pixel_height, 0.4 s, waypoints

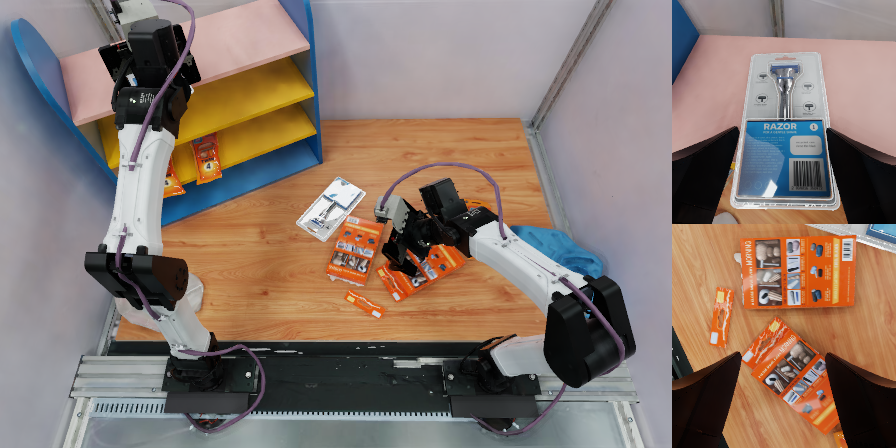R 117 836 415, -64 74 22, 34 1 94, 90. L -367 518 643, -54 24 81, 84 6 54, 90. Camera 961, -2 86 50, 100 3 0

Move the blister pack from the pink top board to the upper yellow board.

R397250125 L153075439506500499501
